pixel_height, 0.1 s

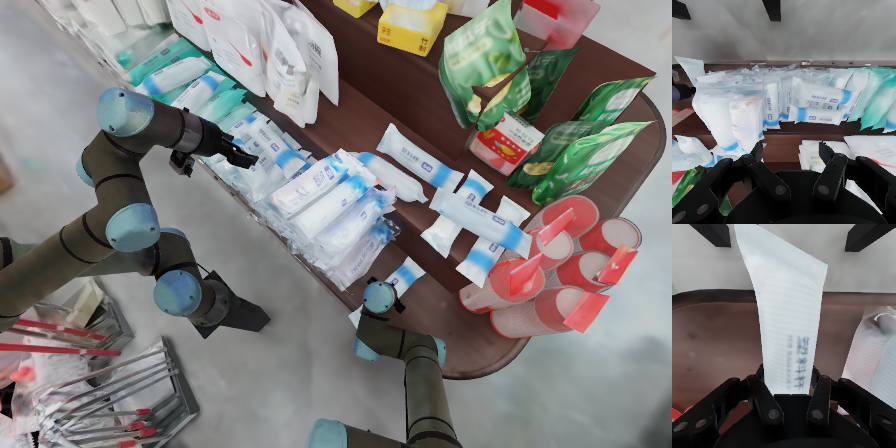R 125 1110 175, 19 96 19, -71 0 70, 68. L -260 663 458, 33 87 35, -72 0 69, 88. Camera 1188, -4 93 36, 100 5 0

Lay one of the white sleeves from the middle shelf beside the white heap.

R388295069500501499460
